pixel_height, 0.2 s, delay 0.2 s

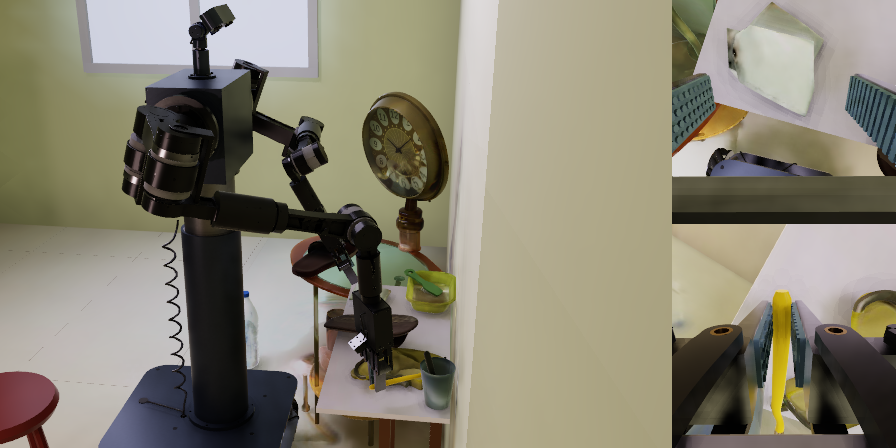R 87 840 1335, 9 99 13, -43 -8 90, 12. L 46 802 1800, 46 88 10, 12 5 -99, 83. Camera 909, 0 34 94, 100 0 0

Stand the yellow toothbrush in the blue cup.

R370332160534536511488 L352274113483469521499
